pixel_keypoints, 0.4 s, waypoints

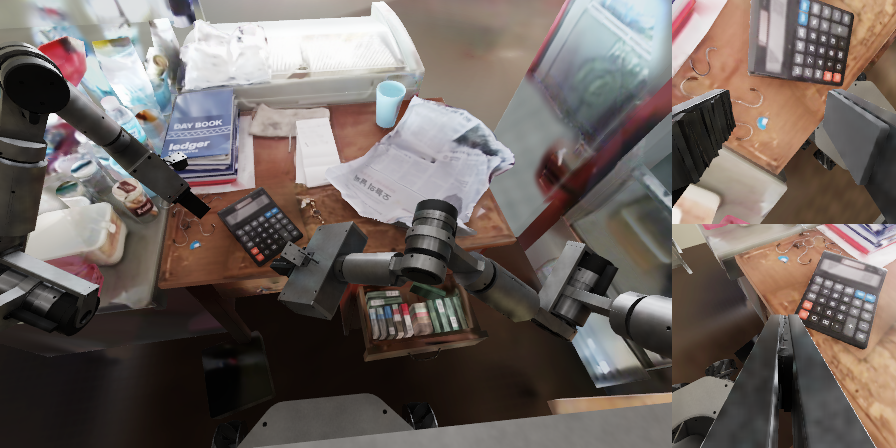R -100 78 582, -68 9 73, 41 -78 48, 0. L -282 -45 620, 27 46 84, 72 48 -50, 64. Base. Head -5 57. Camera 639, 2 -55 -84

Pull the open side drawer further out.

R535601705506620698508603697 L308408501366479503346453498 B500500501 E501499
